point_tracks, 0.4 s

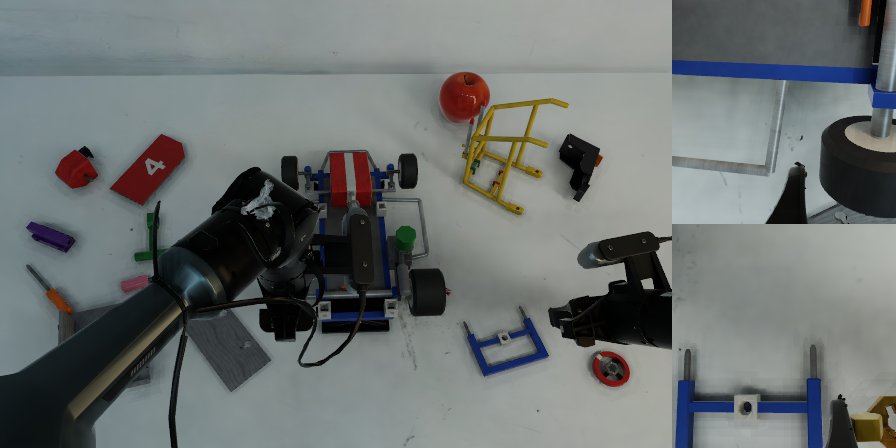R 295 108 678, -29 10 95, 94 -15 30, 45. L -53 76 642, -1 37 93, 4 93 -37, 69. Camera 684, 0 -53 -85
0: (656.9, 318.1, 0.564)
1: (553.2, 317.0, 0.669)
2: (596.2, 306.7, 0.688)
10: (282.6, 256.1, 0.530)
11: (291.2, 326.8, 0.625)
12: (290.7, 252.8, 0.658)

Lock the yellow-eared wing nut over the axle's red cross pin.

0: (650.3, 311.5, 0.564)
1: (551.0, 310.7, 0.666)
2: (562.9, 312.4, 0.674)
10: (282.6, 256.1, 0.530)
11: (291.3, 327.5, 0.625)
12: (290.7, 252.3, 0.658)
